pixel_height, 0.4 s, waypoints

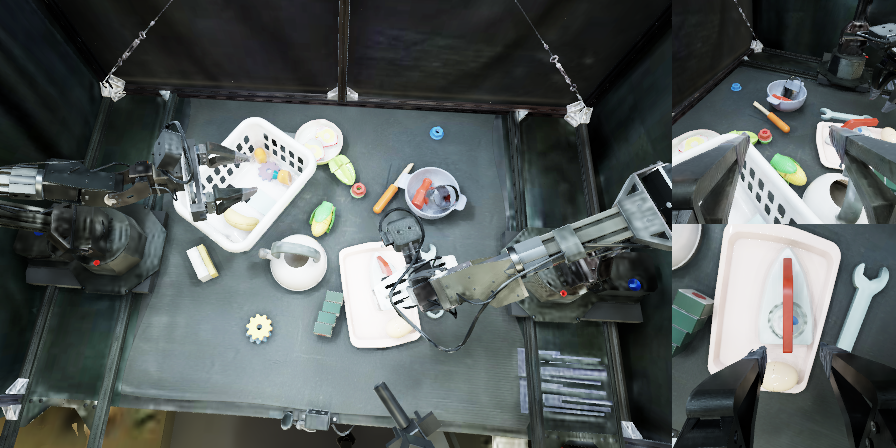R 129 812 181, -13 95 28, 93 2 37, 41. L -153 695 348, 96 16 23, 25 -12 -96, 61. Camera 942, 0 94 34, 100 0 0

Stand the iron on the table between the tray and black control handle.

R402280127501503499499 L248175247500500500500
